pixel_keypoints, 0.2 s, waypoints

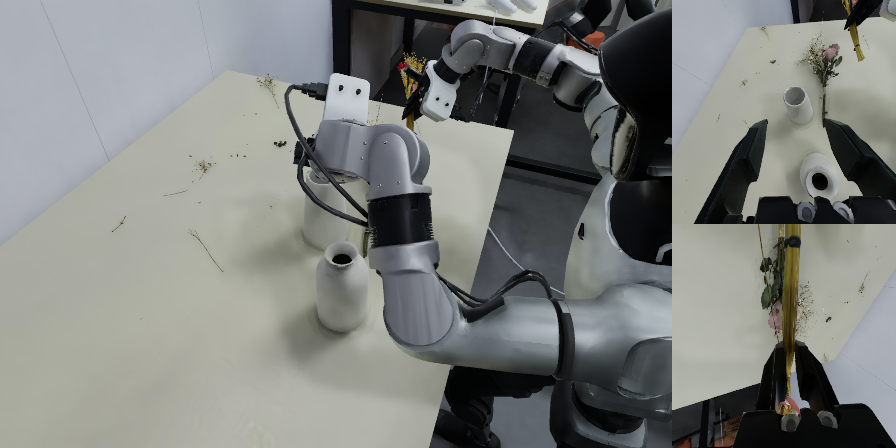R 138 -203 872, -48 53 69, -87 -40 -30, 7. L -8 -91 614, -13 -11 99, 97 18 14, 60. Camera 606, 0 -71 -70

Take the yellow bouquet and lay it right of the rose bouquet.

R623277536589350534580344538 L506399508526415506466397509
